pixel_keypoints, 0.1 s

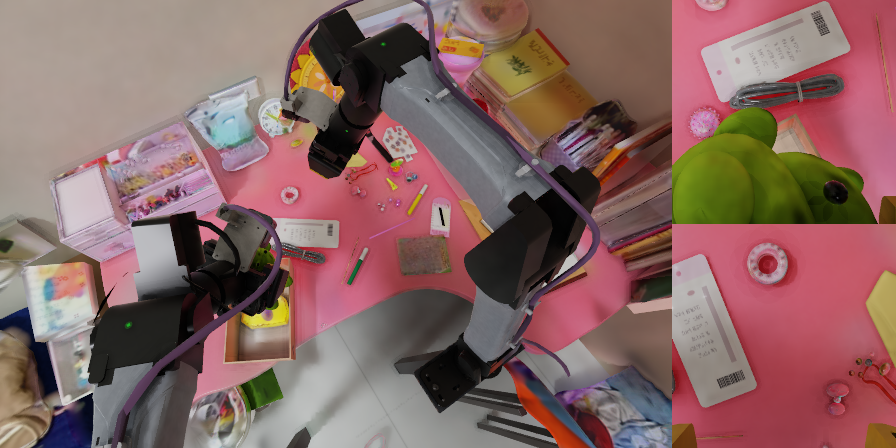R -13 -125 598, -33 25 91, 40 -83 38, 56. L -124 62 532, 26 -16 95, 91 37 -18, 64. Camera 702, 0 -40 -92

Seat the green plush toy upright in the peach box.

R488342559463422549479371549 L356637464429600473385570469
